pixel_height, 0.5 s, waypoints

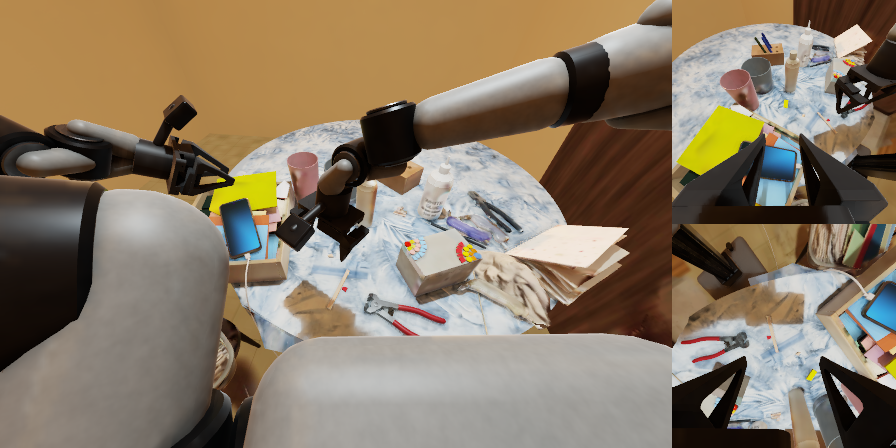R -28 347 281, -17 98 -8, -79 -8 61, 89. L -224 250 377, 69 58 44, 53 0 -85, 42. Base. Camera 540, -1 72 69, 100 2 0

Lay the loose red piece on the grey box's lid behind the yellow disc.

R345254158511496480500 L225175291500500500499 B500500500
